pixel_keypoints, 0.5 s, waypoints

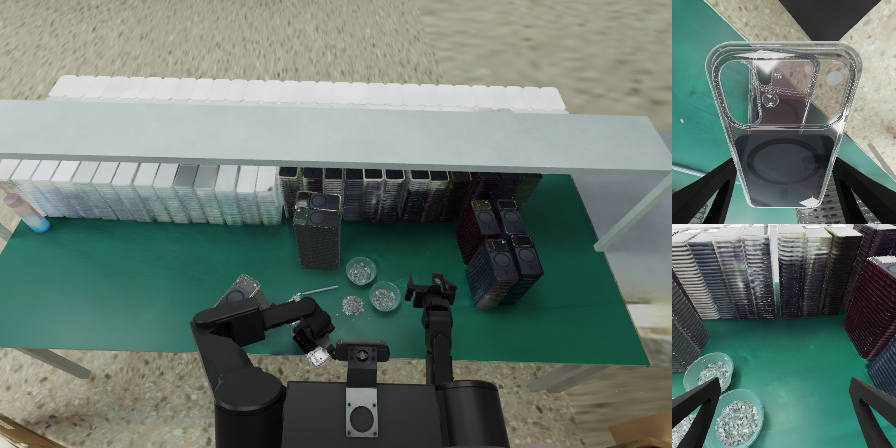R 283 175 1207, 2 -56 83, 100 4 0, 99. L -77 368 1255, -14 48 86, -72 54 -42, 74. Camera 1356, 1 -57 -82

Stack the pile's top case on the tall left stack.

L473610374463649381473614385
